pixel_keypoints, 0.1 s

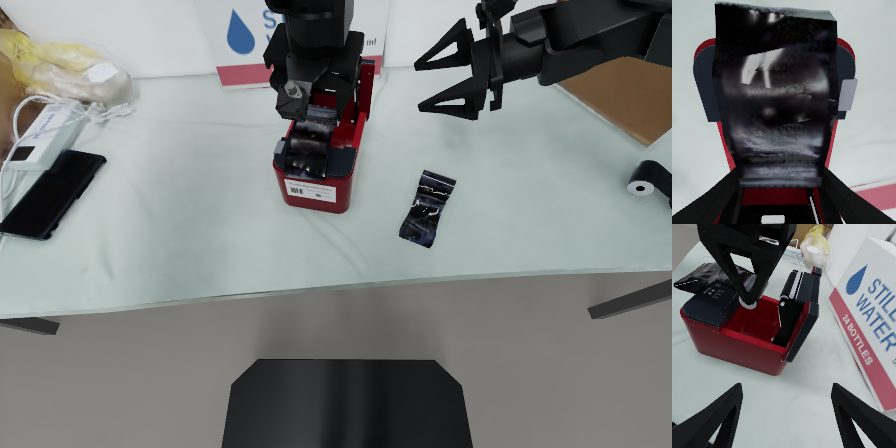R 126 -197 422, -90 12 42, 0 -96 27, 67. L -22 -159 410, 1 43 90, -98 -18 10, 53. Base. Camera 408, 0 -50 -87

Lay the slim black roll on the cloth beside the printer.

R697240494604341501593253496 L467141414455294438502303438 B500500500
